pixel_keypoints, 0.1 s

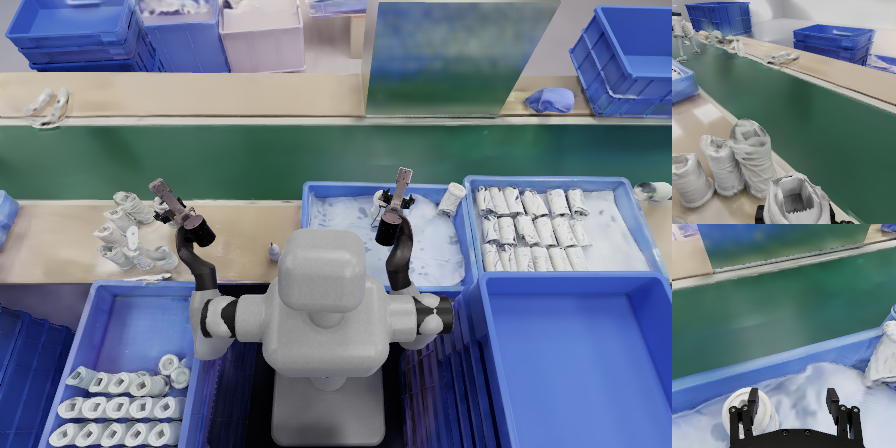R 213 -98 1246, 27 -46 85, 95 29 -15, 69. L -572 -56 1240, -70 -32 65, 65 -66 38, 61. Camera 1237, 1 -47 -88

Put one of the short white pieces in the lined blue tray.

R558479500549450501576463499 L359487489354460488344469503
